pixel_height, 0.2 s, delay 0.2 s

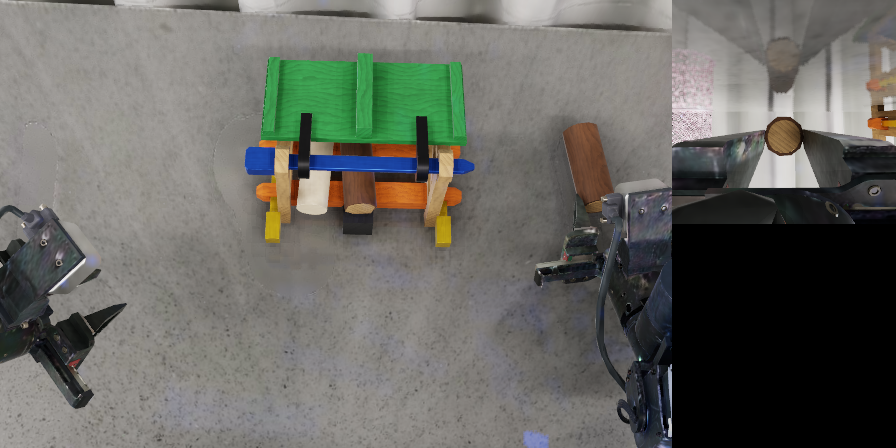R 260 796 316, -14 37 92, -99 -1 -15, 36. L -202 709 198, 55 70 46, -63 -1 78, 36. Camera 834, 0 94 35, 100 0 0

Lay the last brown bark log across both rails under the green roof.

R573230060499503500464 L099295125500500500498
